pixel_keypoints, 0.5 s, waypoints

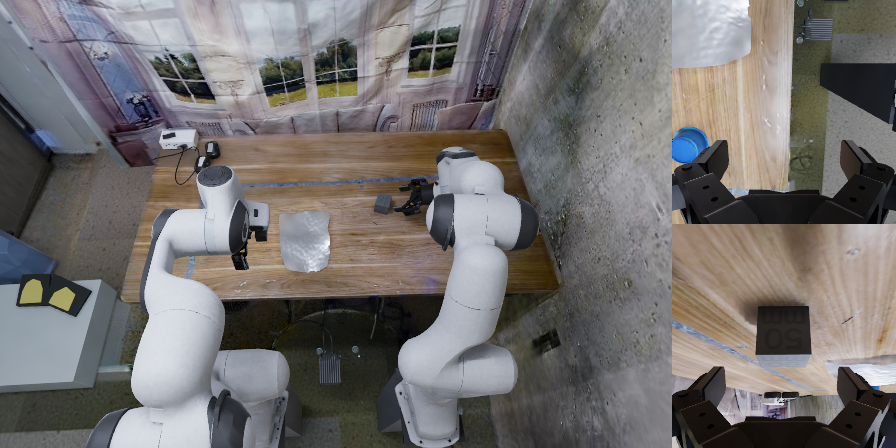R 225 -90 1420, -77 8 63, -31 82 -49, 85. L -244 76 1067, -1 53 85, 6 85 -53, 85. Camera 1256, 0 -51 -86

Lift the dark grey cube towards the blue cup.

R583463527557452524551486525
